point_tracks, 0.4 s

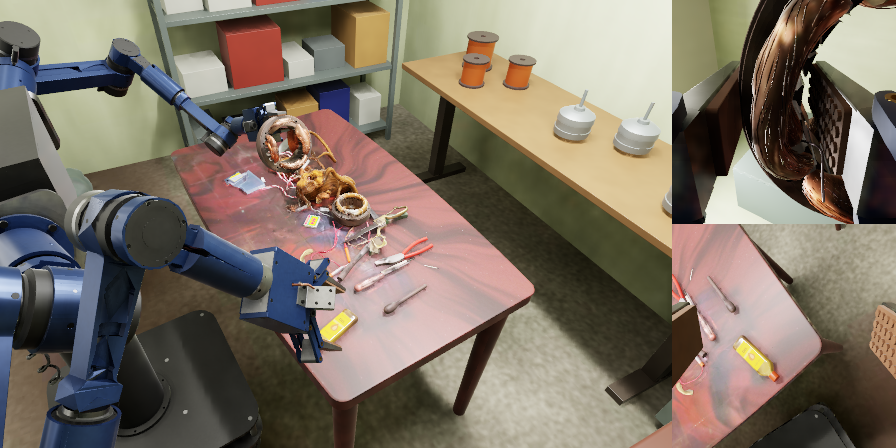R 2 136 641, 50 39 77, -7 91 -42, 75. L -125 -231 1017, 52 16 -84, 16 95 27, 28. Camera 918, 0 -75 -66
0: (288.9, 296.5, 0.548)
1: (339.5, 287.2, 0.661)
2: (335.2, 353.1, 0.621)
10: (261.1, 124.0, 1.118)
11: (283.0, 132.9, 1.024)
12: (278.9, 111.4, 1.011)

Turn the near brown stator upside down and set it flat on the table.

0: (295.5, 280.7, 0.555)
1: (344.0, 271.0, 0.668)
2: (341.4, 335.5, 0.631)
10: (261.1, 123.7, 1.118)
11: (281.8, 126.4, 1.020)
12: (280.1, 117.5, 1.014)
